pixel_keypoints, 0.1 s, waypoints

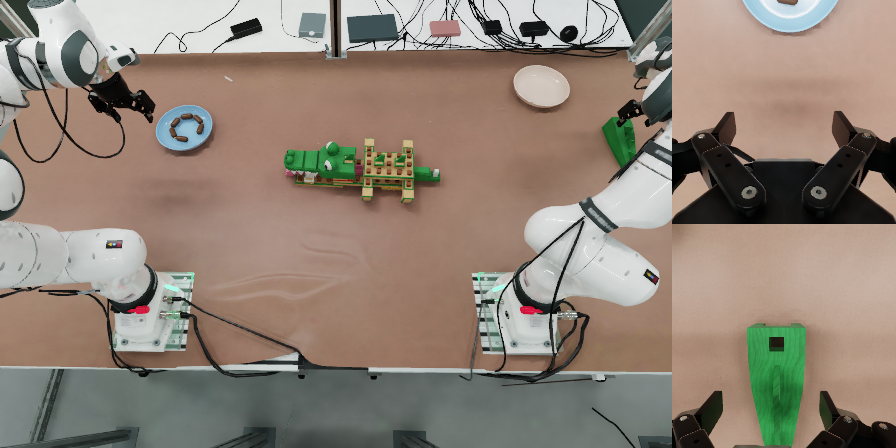R 968 -323 1230, 2 42 91, 100 0 -2, 88. L -560 -288 1050, 2 42 91, 100 1 -2, 88. Camera 1087, -2 -42 -91

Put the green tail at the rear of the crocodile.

R821315500778354500808354500 L278299500321347499282347501
